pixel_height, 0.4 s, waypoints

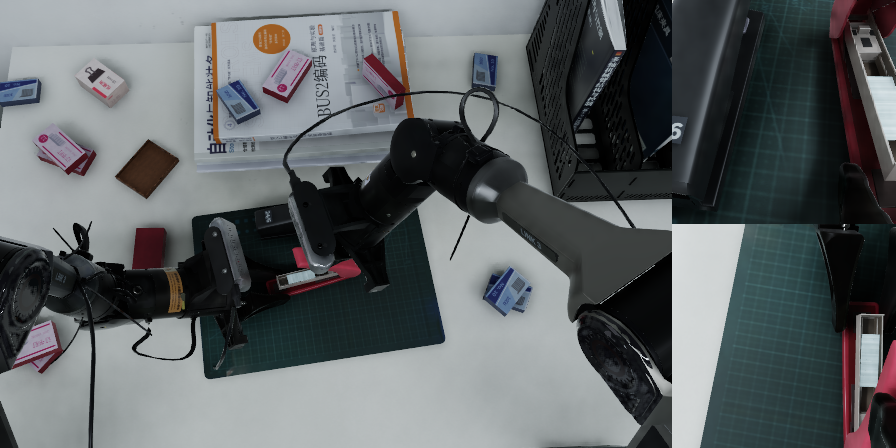R -9 752 270, -46 88 -15, -32 0 95, 7. L -73 840 258, 80 55 24, 30 -1 -96, 26. Camera 854, 0 93 38, 100 0 0

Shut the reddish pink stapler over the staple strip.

R302267071499502501499 L275288014500500500490
